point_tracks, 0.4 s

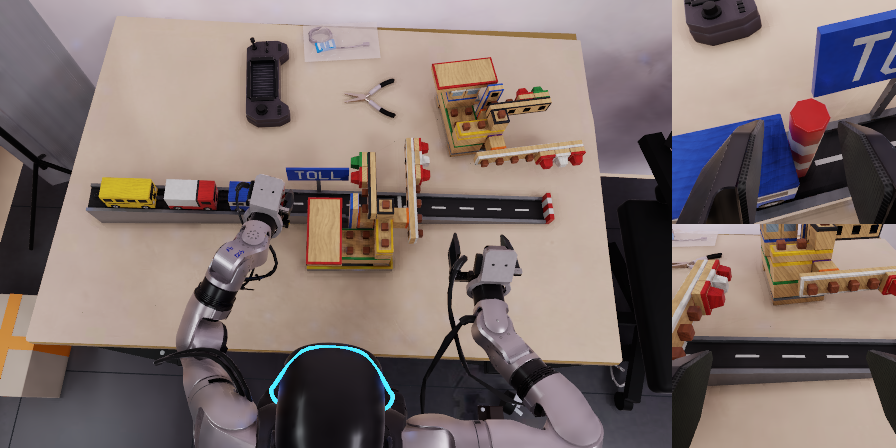R 256 28 883, 3 -81 58, 100 4 -1, 81. L -110 -64 953, 18 -61 77, 97 26 -2, 40. Camera 985, 0 -34 -94
0: (488.8, 300.2, 0.813)
1: (450.9, 238.6, 0.883)
2: (507.3, 240.8, 0.882)
10: (260.3, 229.1, 0.860)
11: (293.7, 194.8, 0.952)
12: (264.1, 186.7, 0.953)

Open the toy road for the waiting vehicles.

0: (488.8, 300.2, 0.813)
1: (450.7, 238.6, 0.883)
2: (507.5, 240.7, 0.882)
10: (262.2, 228.3, 0.868)
11: (294.5, 193.8, 0.960)
12: (267.3, 186.4, 0.961)
